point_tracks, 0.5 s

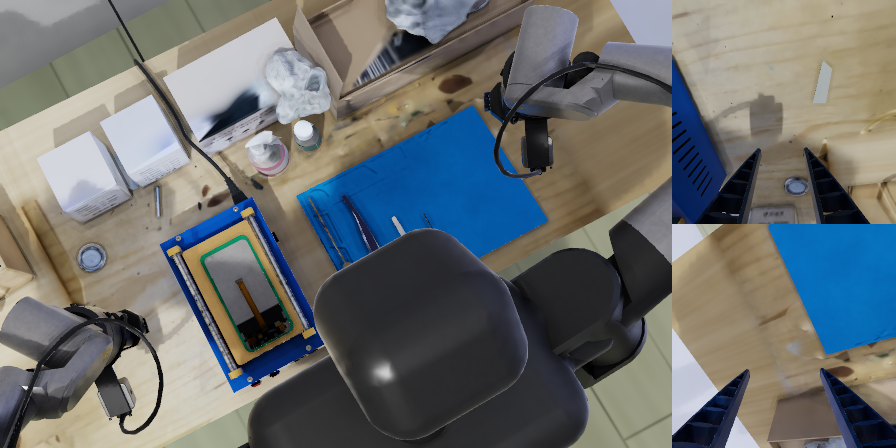R 294 -180 1282, 18 7 98, -98 11 17, 69. L -337 169 1289, 2 12 99, -94 35 -3, 42. Camera 1381, 0 -17 -99
0: (531.2, 89.3, 1.165)
1: (557.5, 103.1, 1.274)
2: (498.0, 110.8, 1.290)
10: (94.1, 334.3, 1.170)
11: (98.8, 340.5, 1.288)
12: (136.6, 326.3, 1.290)

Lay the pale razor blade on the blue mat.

0: (531.3, 89.4, 1.165)
1: (557.8, 103.2, 1.274)
2: (497.8, 110.9, 1.290)
10: (84.4, 378.6, 1.204)
11: (87.1, 383.0, 1.320)
12: (125.6, 372.2, 1.324)
